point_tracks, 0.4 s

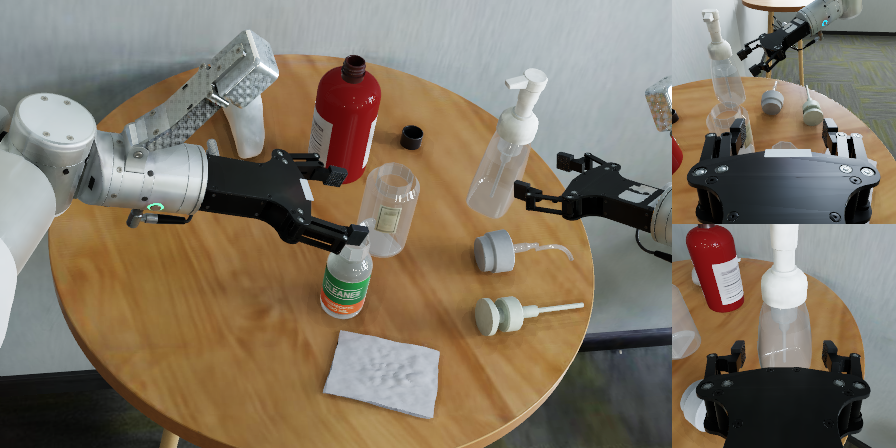R 229 -50 963, -68 -30 67, 72 -43 54, 69. L 2 -18 799, 86 13 49, 25 73 -63, 65. Camera 717, 13 -67 -73
0: (650.7, 209.2, 0.882)
1: (523.5, 194.1, 0.939)
2: (572.8, 160.9, 0.986)
10: (214.1, 183.7, 0.740)
11: (351.3, 239.2, 0.772)
12: (327.0, 170.9, 0.826)

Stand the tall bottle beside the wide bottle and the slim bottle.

0: (621.8, 198.2, 0.903)
1: (499.1, 183.8, 0.960)
2: (549.1, 151.5, 1.008)
10: (214.4, 183.9, 0.740)
11: (351.4, 239.0, 0.773)
12: (327.3, 171.5, 0.826)
